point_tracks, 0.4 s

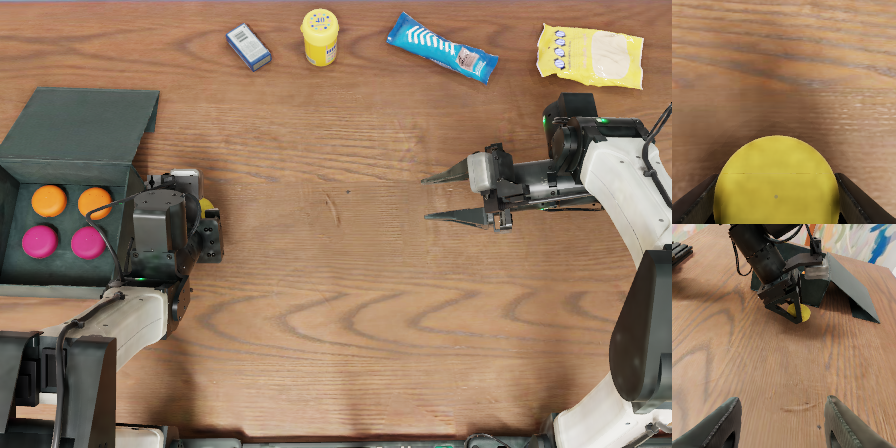R 120 -32 772, -96 11 25, -8 -99 12, 40. L -204 -13 925, 3 -43 90, 100 0 -4, 49. Camera 906, 1 -33 -94
0: (535.4, 185.5, 0.741)
1: (436.1, 221.6, 0.768)
2: (431.3, 173.8, 0.775)
10: (175.9, 253.4, 0.816)
11: (220.7, 215.2, 0.923)
12: (174.3, 215.3, 0.926)

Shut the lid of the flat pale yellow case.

0: (535.5, 185.4, 0.741)
1: (436.1, 221.7, 0.768)
2: (431.3, 173.6, 0.775)
10: (176.1, 264.6, 0.832)
11: (215.3, 228.5, 0.941)
12: (176.7, 227.8, 0.942)
